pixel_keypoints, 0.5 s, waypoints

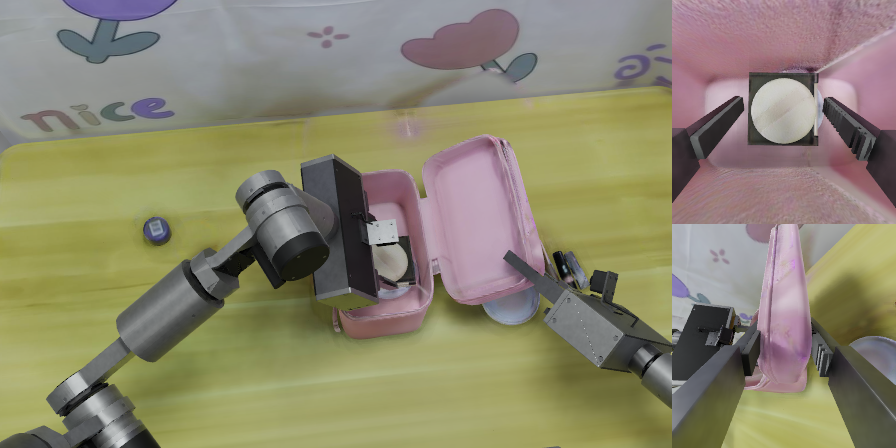R 216 46 1080, -60 -54 59, 60 18 78, 30. L 63 42 1169, 44 23 87, 12 94 -31, 65. Camera 1178, 0 -32 -95

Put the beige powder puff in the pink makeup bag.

R769657497672556482704571509 L499489431547574438538477438
